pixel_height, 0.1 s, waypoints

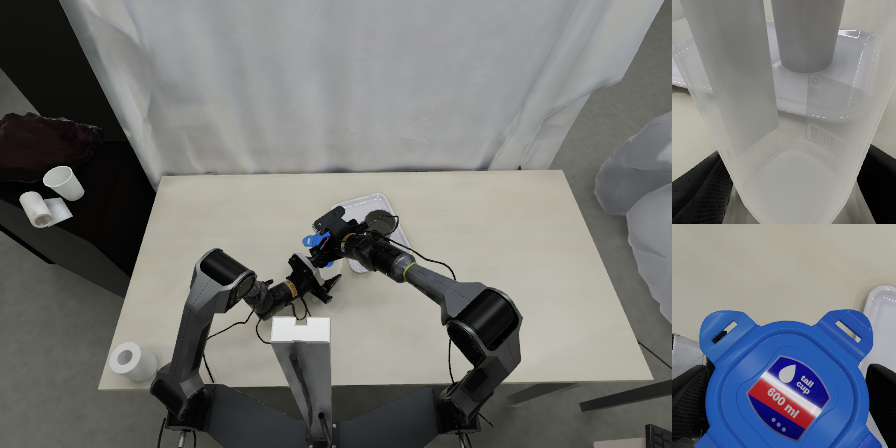R -23 816 476, -42 74 52, 77 0 64, 90. L -27 958 467, 70 35 62, 66 0 -75, 70. Camera 990, 0 84 54, 100 0 0

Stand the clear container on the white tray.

R329235206500490499509 L328269032500501501485
